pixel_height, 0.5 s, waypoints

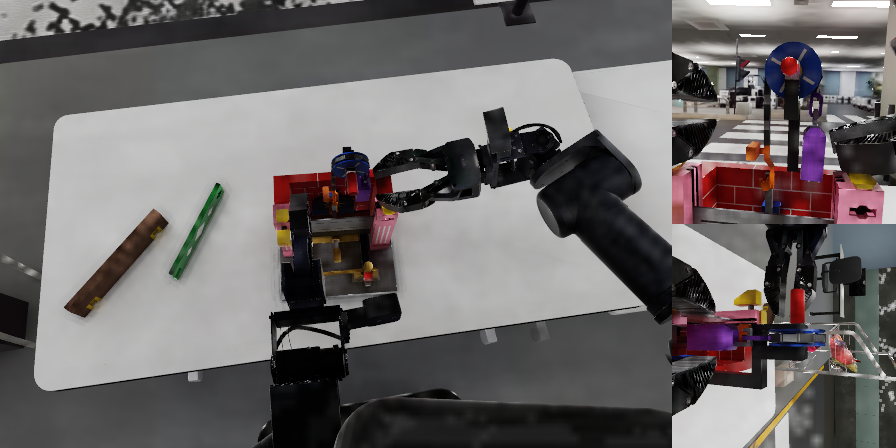R 76 710 341, -96 26 -9, -9 0 100, 37. L -55 673 290, -9 11 99, 4 99 -11, 16. Camera 925, 0 93 36, 100 0 0

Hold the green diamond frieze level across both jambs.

R436156216486560489501 L235205227453481459504
